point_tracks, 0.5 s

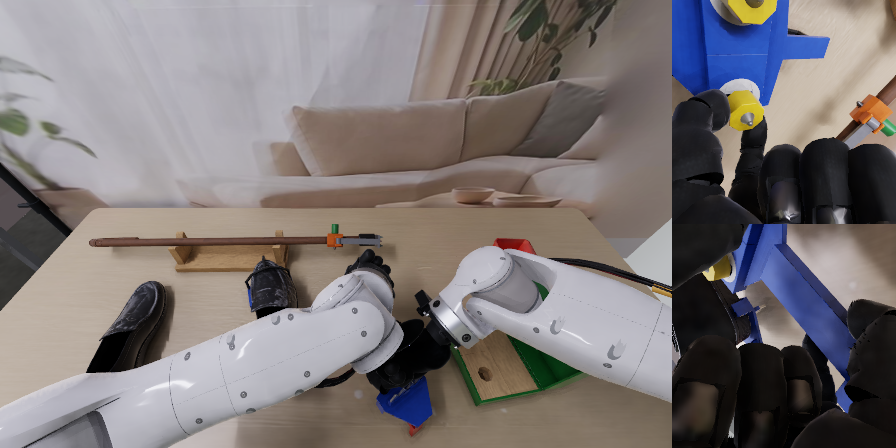R 82 251 516, -9 56 82, 89 -32 32, 26, tips -11 -131 202, 8 -165 202, -4 -124 119, -5 -129 104, 21 -117 96. L 64 164 583, 5 77 64, 16 -64 75, 19, tips -13 143 202, 7 163 189, -4 128 108, 4 136 94, 15 128 80. Camera 622, -1 -70 -72
0: (398.4, 346.7, 0.418)
1: (370.2, 366.0, 0.509)
2: (391.0, 354.2, 0.524)
3: (-0.011, -0.131, 0.202)
4: (0.008, -0.165, 0.202)
5: (-0.004, -0.124, 0.119)
6: (-0.005, -0.129, 0.104)
7: (0.021, -0.117, 0.096)
10: (368.6, 263.8, 0.506)
11: (367.7, 295.0, 0.597)
12: (366.2, 310.8, 0.568)
13: (-0.013, 0.143, 0.202)
14: (0.007, 0.163, 0.189)
15: (-0.004, 0.128, 0.108)
16: (0.004, 0.136, 0.094)
17: (0.015, 0.128, 0.080)

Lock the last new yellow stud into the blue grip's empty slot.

0: (398.4, 346.8, 0.418)
1: (376.2, 362.6, 0.513)
2: (385.3, 357.4, 0.519)
5: (-0.004, -0.123, 0.120)
10: (368.0, 265.1, 0.506)
11: (367.2, 300.4, 0.590)
12: (364.0, 308.0, 0.576)
13: (-0.012, 0.143, 0.202)
14: (0.007, 0.162, 0.189)
